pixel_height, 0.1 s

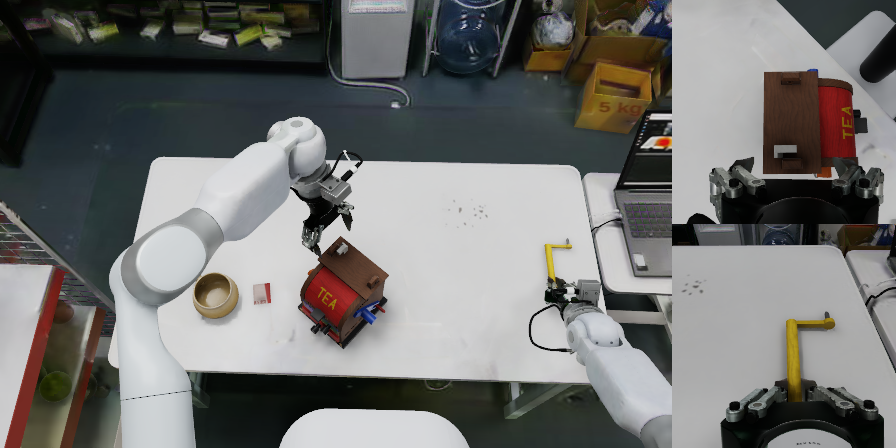R 515 1328 531, 6 70 71, 100 -2 -6, 15. L -23 1110 530, 19 96 -18, -68 -1 -73, 88. Camera 1338, -2 89 46, 100 2 0

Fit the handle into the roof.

R552278012500500500485 L335243228
